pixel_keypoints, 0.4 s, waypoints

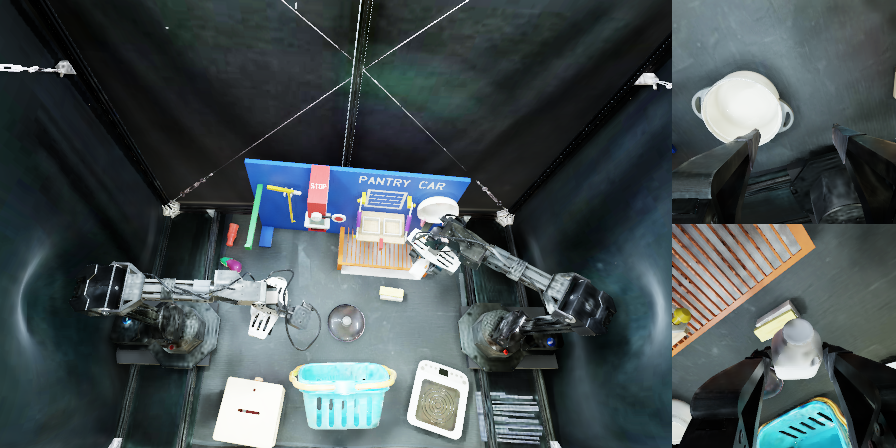R 249 119 1135, -8 43 90, 77 60 -22, 38. L -180 248 1062, -2 45 89, -31 85 -43, 56. Camera 1244, 5 -44 -89

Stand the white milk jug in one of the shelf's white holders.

R564524450560519460567525469 L397562603396601593411565593
